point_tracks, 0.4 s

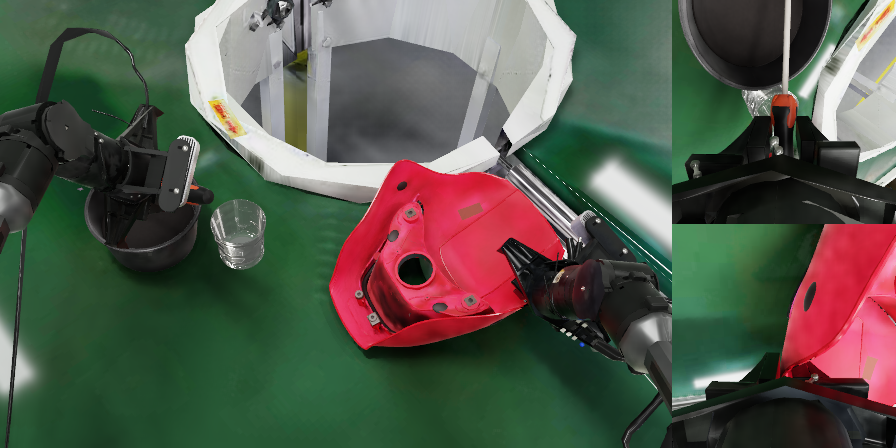R 244 92 896, -11 15 98, -67 -74 4, 7. L -203 -41 861, 33 19 92, 22 -97 12, 20. Camera 863, 4 -57 -82
0: (572.6, 292.0, 0.778)
1: (537.8, 305.6, 0.895)
2: (523.4, 289.8, 0.896)
10: (104.6, 163.1, 0.750)
11: (171.8, 173.7, 0.863)
12: (163.4, 205.8, 0.859)

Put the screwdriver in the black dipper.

0: (572.6, 292.1, 0.778)
1: (536.0, 303.6, 0.895)
2: (525.2, 291.7, 0.896)
10: (113.3, 172.6, 0.726)
11: (174.0, 179.5, 0.841)
12: (175.7, 196.2, 0.838)
